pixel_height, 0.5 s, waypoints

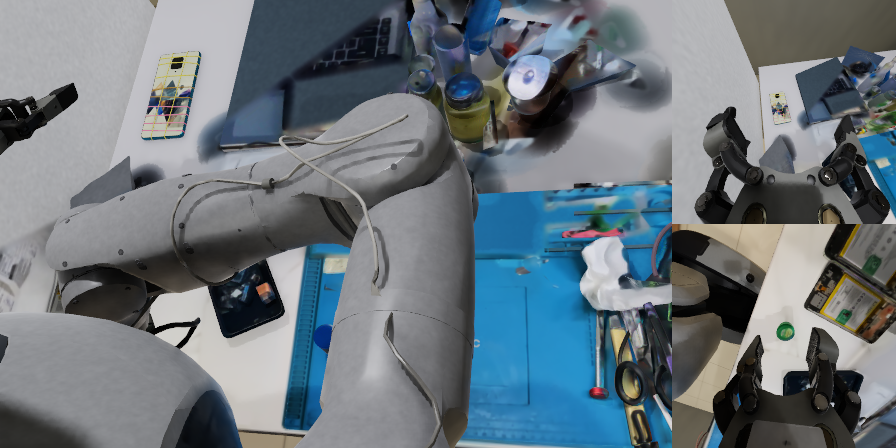R -476 759 229, -36 92 -13, -37 -1 93, 63. L -533 547 517, 29 34 90, 96 -3 -29, 121. Camera 820, -25 86 44, 96 27 0

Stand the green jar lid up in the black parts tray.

R154366025499500499489 L034083273
